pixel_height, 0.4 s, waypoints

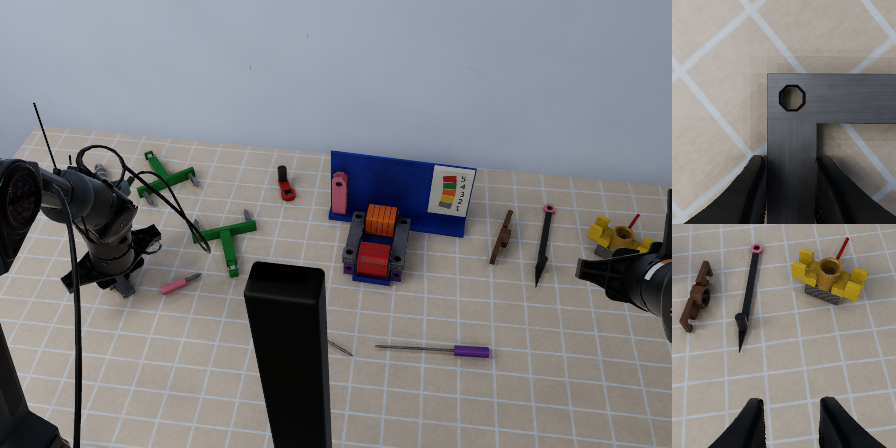R 330 556 434, 17 70 70, 97 -1 -23, 25. L -329 753 579, -23 94 25, 73 0 68, 20. Camera 766, 0 74 67, 100 0 0

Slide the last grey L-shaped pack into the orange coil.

R633272210500500500499 L112266039500501500488
